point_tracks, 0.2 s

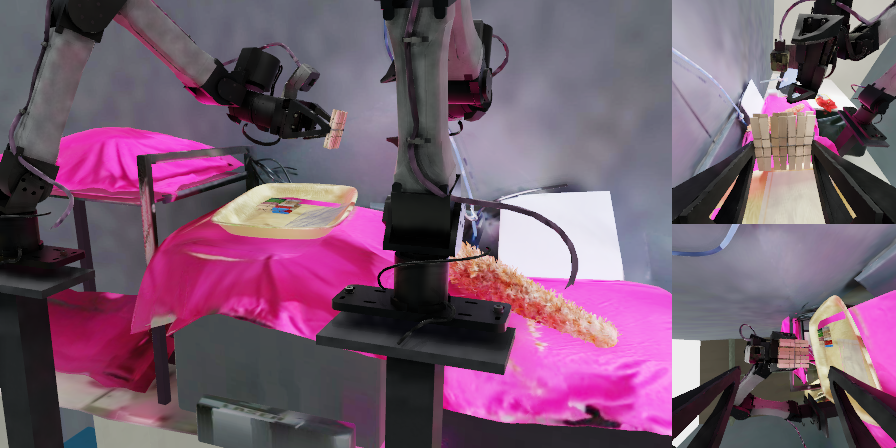R 90 -189 1054, -58 -3 82, 12 99 12, 90. L -11 -167 1119, 90 30 -32, -37 11 -92, 55. Camera 591, 0 -97 -23
0: (442.6, 100.4, 0.956)
1: (387.2, 76.0, 1.047)
2: (394.2, 142.8, 1.060)
10: (270.6, 112.2, 1.158)
11: (321.4, 128.3, 1.084)
12: (337.6, 129.3, 1.154)

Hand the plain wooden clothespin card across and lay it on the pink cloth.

0: (436.0, 102.4, 0.963)
1: (382.7, 70.2, 1.047)
2: (385.4, 137.3, 1.069)
10: (271.8, 99.1, 1.146)
11: (324.6, 106.3, 1.071)
12: (340.6, 105.0, 1.133)
